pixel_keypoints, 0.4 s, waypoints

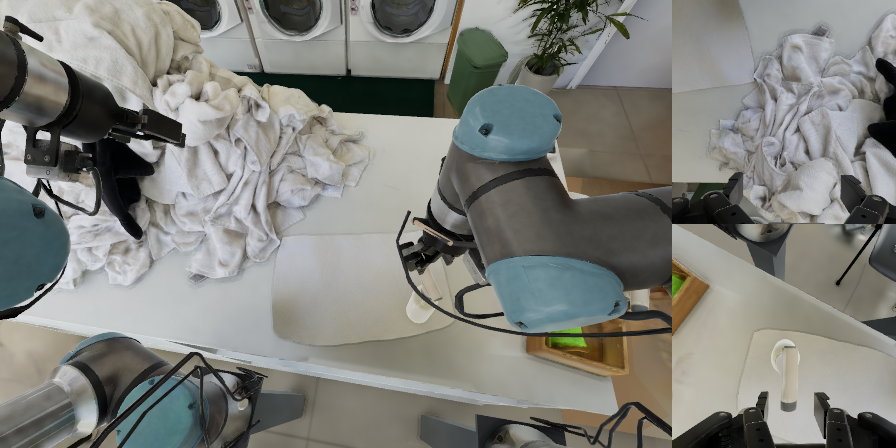R 163 64 529, 7 48 88, -95 30 -9, 46. L -282 -133 495, 12 1 99, -99 -11 12, 88. Camera 767, -7 -48 -87

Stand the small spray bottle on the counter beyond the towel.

R612547561613579548579596550
